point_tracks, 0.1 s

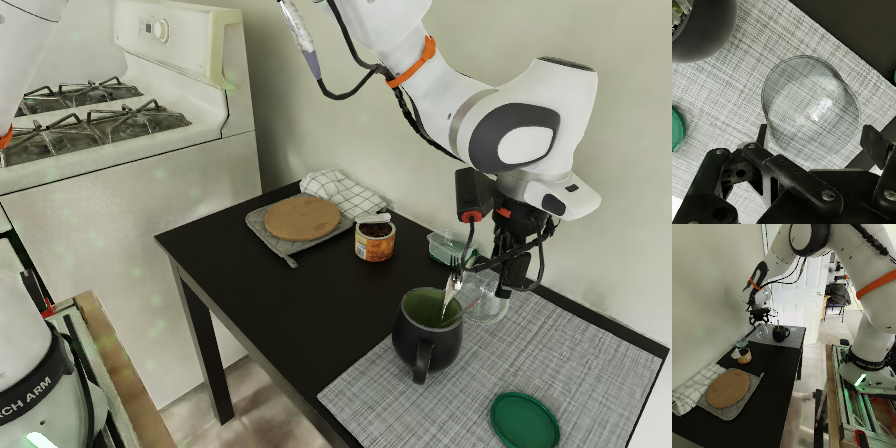R 276 93 658, 0 84 55, 24 -53 81, 87. Camera 520, 1 -84 -54
0: (516.7, 219.2, 0.592)
1: (501.8, 300.8, 0.614)
2: (495.6, 259.9, 0.701)

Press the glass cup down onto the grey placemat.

0: (516.5, 216.1, 0.589)
1: (501.3, 298.3, 0.611)
2: (495.1, 257.3, 0.699)
